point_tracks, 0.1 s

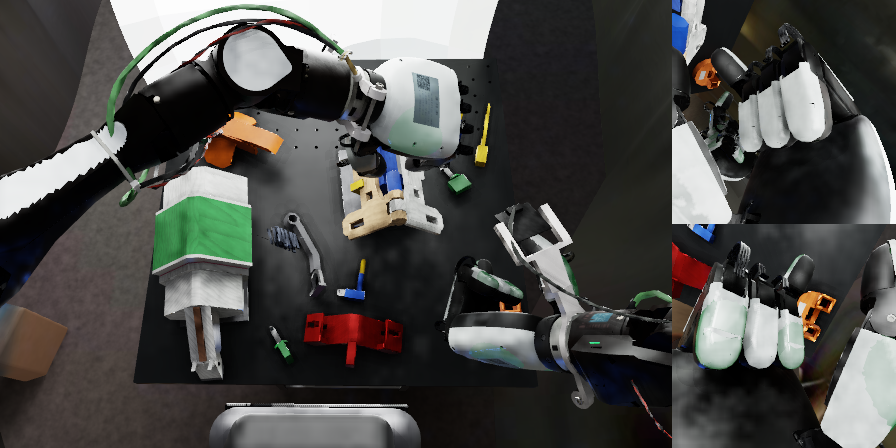R 186 36 602, 36 -37 86, 71 -49 -51, 41, tips 40 104 69, 43 41 78, 23 76 1, 39 72 -12, 53 71 -25. L 70 -67 632, 6 70 71, 100 -10 2, 21, tips 34 -96 75, 36 -53 81, 15 -76 10, 30 -76 -4, 44 -76 -15. Camera 700, -3 -39 -92
0: (493.3, 311.9, 0.499)
1: (482.1, 269.3, 0.618)
2: (530.3, 243.8, 0.587)
3: (0.040, 0.104, 0.069)
4: (0.043, 0.041, 0.078)
5: (0.023, 0.076, 0.001)
6: (0.039, 0.072, -0.012)
7: (0.053, 0.071, -0.025)
10: (399.2, 72.5, 0.547)
11: (414.0, 164.2, 0.632)
12: (378.8, 167.5, 0.632)
13: (0.034, -0.096, 0.075)
14: (0.036, -0.053, 0.081)
15: (0.015, -0.076, 0.010)
16: (0.030, -0.076, -0.004)
17: (0.044, -0.076, -0.015)

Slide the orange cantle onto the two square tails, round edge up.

0: (502.4, 305.4, 0.518)
1: (485.3, 293.0, 0.642)
2: (544.0, 263.7, 0.613)
3: (0.040, 0.105, 0.069)
4: (0.043, 0.039, 0.079)
10: (399.5, 72.3, 0.547)
11: (417.0, 163.8, 0.632)
12: (376.3, 167.6, 0.632)
